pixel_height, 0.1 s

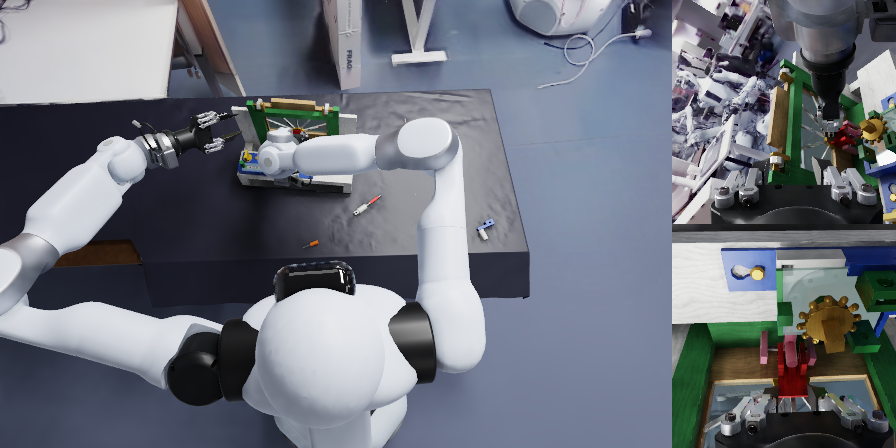R -130 1025 656, 3 72 69, -100 -4 8, 30. L -269 880 592, 71 40 57, 3 80 -60, 45. Camera 1167, -1 94 34, 100 1 0

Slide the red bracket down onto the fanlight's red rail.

R297134136500500500470 L237124287500500500501
